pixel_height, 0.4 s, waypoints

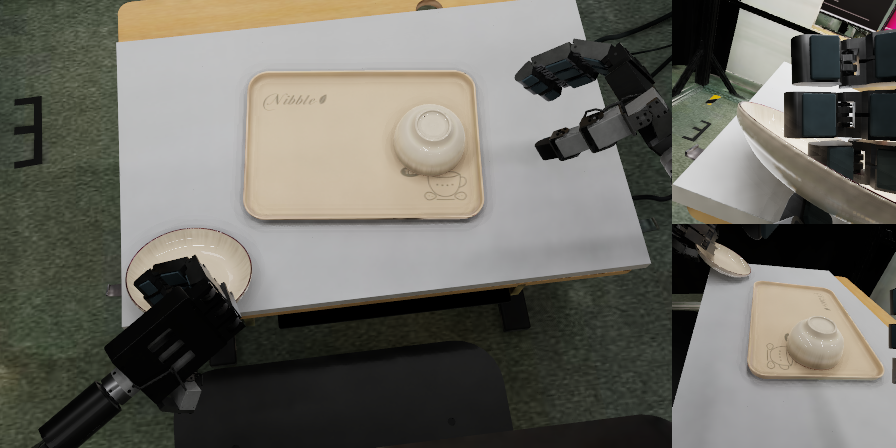R 282 950 500, -78 55 -30, -15 -63 -76, 114, tips -109 -43 144, -160 -172 131, -136 -195 130, -109 -213 122. L -222 1110 306, -45 66 60, 31 -52 80, 0, tips -114 75 122, -87 82 107, -54 88 104, -34 108 98. Camera 1157, 0 93 36, 100 0 0

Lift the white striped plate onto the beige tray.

R547130208500500500499t500500500i500500500m500500500r500500500 L197279084470483470500t500500500i500500500m500500500r500500500
